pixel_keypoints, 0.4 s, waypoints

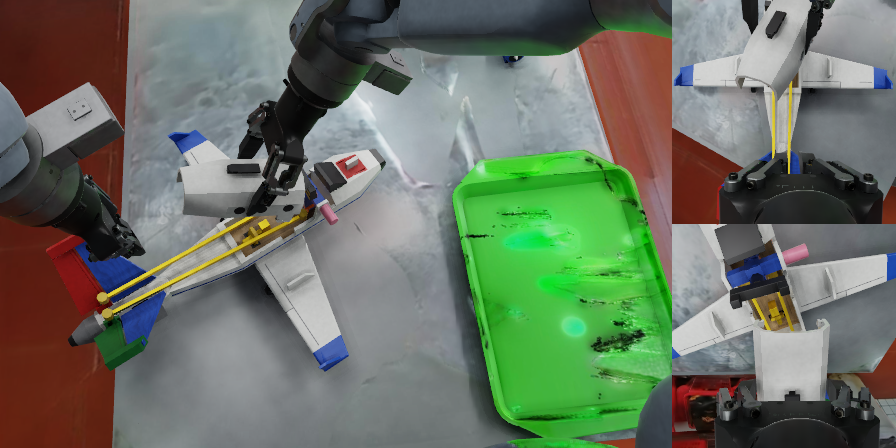R -115 -45 784, -52 59 61, 28 80 -54, 72. L -227 26 706, 13 31 94, 56 76 -33, 13. Camera 900, 0 -41 -91

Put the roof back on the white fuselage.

R418401530397462535414506576 L248482500310552499295515501
